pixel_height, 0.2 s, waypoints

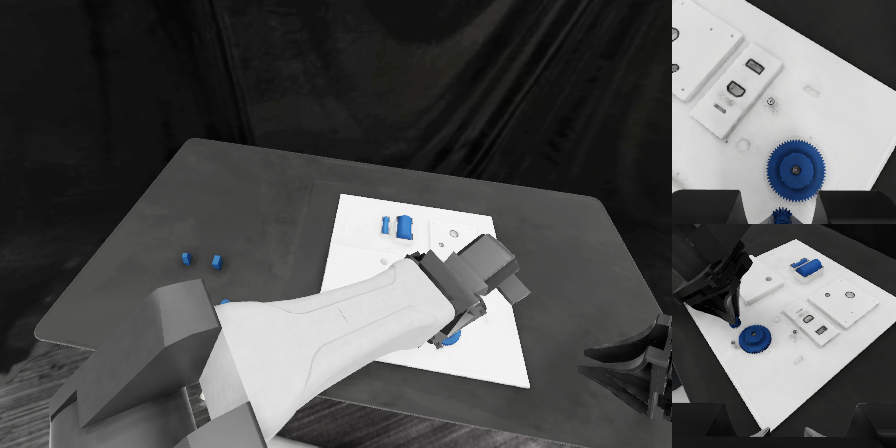R 390 432 95, -55 59 59, 74 2 67, 30. L 184 498 170, 44 86 25, 45 3 -89, 12. Camera 548, 4 79 61, 100 -5 0

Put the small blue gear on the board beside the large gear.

R591364116500500500500 L424331033497503501488
